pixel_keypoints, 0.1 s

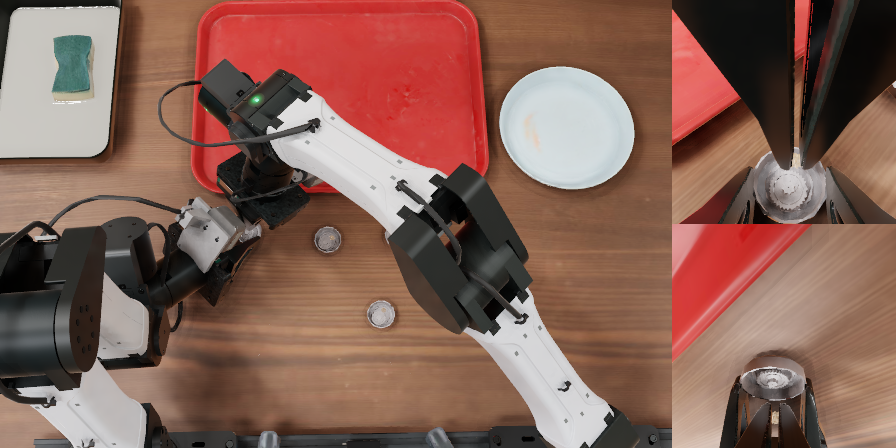R -110 -4 919, -27 52 81, 69 69 -21, 5. L -124 14 938, 63 -45 63, 70 67 -23, 35. Camera 913, 0 -30 -95

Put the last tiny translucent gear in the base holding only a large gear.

R435416503412489502423505504 L338582500420534501395497499
